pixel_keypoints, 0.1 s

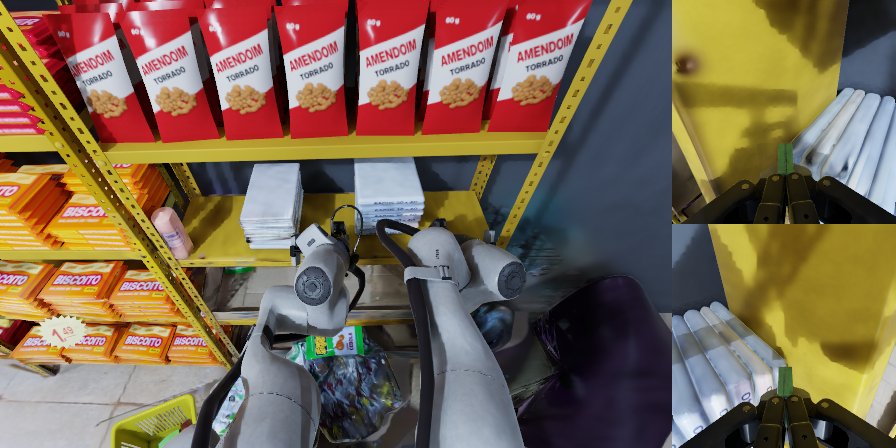R 249 33 920, -19 -20 96, 2 98 21, 0. L 23 39 926, 19 -22 96, -2 -98 -22, 0. Camera 752, -3 -66 -75

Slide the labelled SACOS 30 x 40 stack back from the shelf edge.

R612531508591507506589522508 L502536505509515505509520503
